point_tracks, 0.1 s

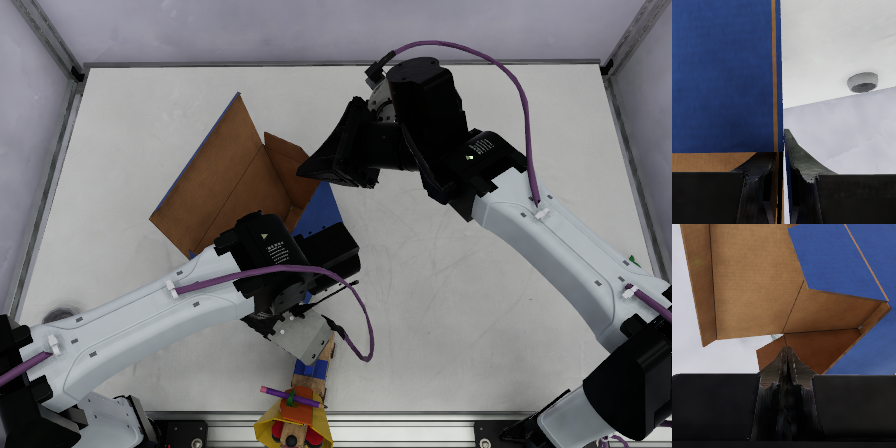R -39 -77 685, -81 -13 58, 52 31 80, 0. L -145 86 710, -28 22 94, -55 77 -34, 3. Camera 869, -1 -42 -91
0: (384.4, 172.9, 0.616)
1: (302.9, 163.1, 0.677)
2: (311.3, 169.1, 0.693)
10: (239.8, 275.3, 0.597)
11: (226.1, 292.7, 0.706)
12: (236.2, 279.4, 0.713)

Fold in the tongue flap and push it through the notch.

0: (384.8, 174.4, 0.617)
1: (303.7, 164.8, 0.679)
2: (312.1, 170.8, 0.695)
10: (243.8, 280.0, 0.606)
11: (220.0, 290.5, 0.712)
12: (228.6, 278.8, 0.719)
